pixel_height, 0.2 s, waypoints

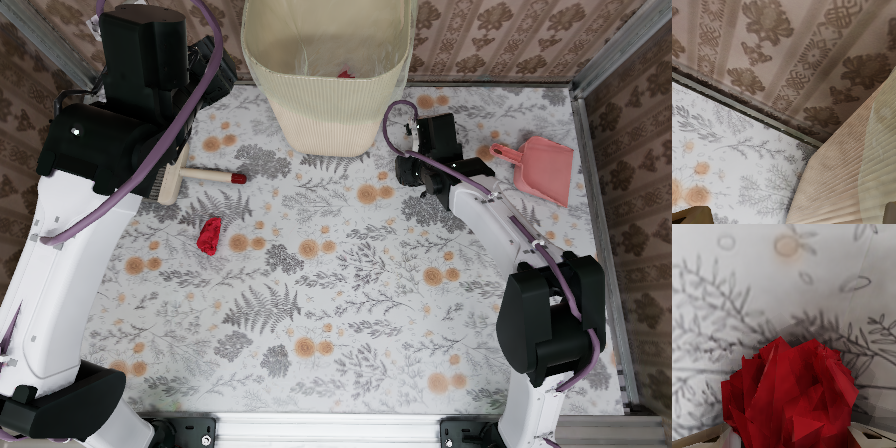R 167 737 326, -8 87 48, 99 0 16, 36. L -198 439 341, -7 58 81, 88 -34 32, 57. Camera 750, 0 97 25, 100 0 0

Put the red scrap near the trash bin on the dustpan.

R430155062499505500464 L184101261482468486499
